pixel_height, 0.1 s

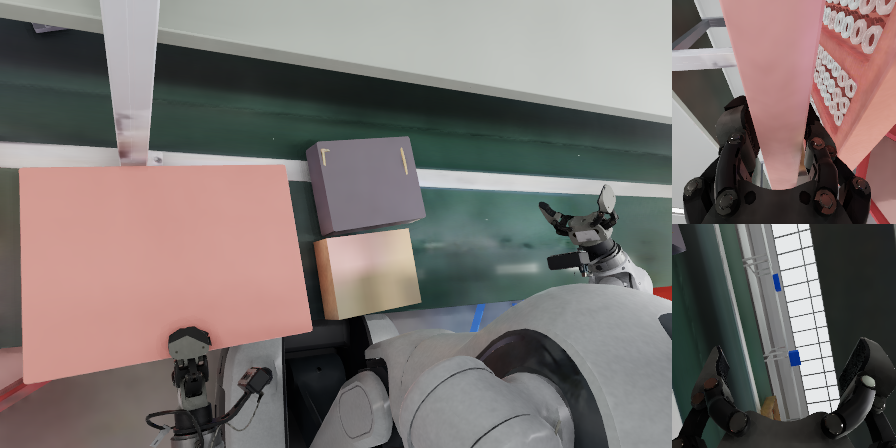R 786 603 218, -66 -9 75, 19 -98 6, 120. L 79 782 -50, -14 9 99, 1 100 -9, 37. Camera 873, 40 90 18, 91 -41 0

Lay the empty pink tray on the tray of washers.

R569194270500500500501 L185332081500500500463
